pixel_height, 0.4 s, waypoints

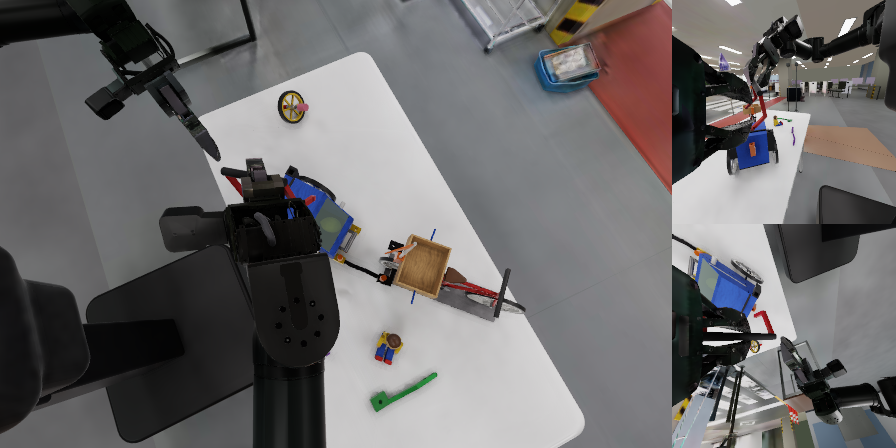R -149 560 230, -31 72 62, 1 -65 76, 15. L -239 608 295, 60 31 -74, -22 95 22, 35. Camera 899, 0 97 24, 100 0 0

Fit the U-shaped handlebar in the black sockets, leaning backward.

R250175340499470483485 L209140322525517480501
